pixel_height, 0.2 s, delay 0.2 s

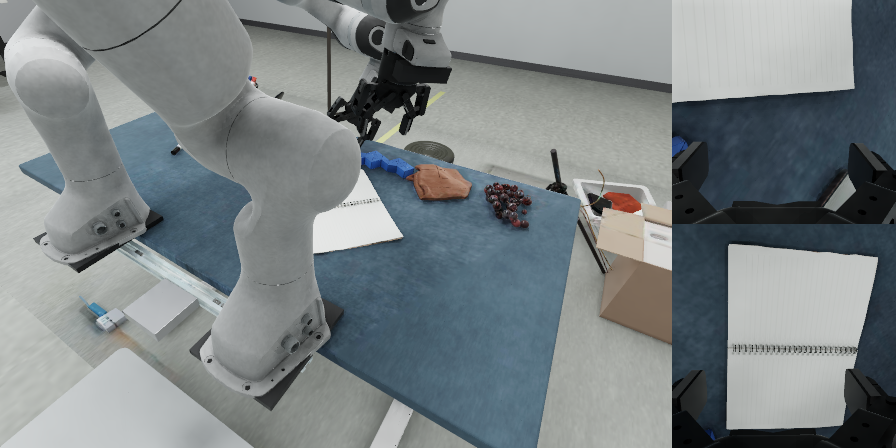R 95 315 671, -16 99 5, -93 -14 -33, 85. L 20 459 914, -50 83 -24, -82 -55 -17, 85. Camera 545, 0 64 77, 100 -1 0

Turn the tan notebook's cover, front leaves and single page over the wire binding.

R383131229500500500499 L339140088500502502499
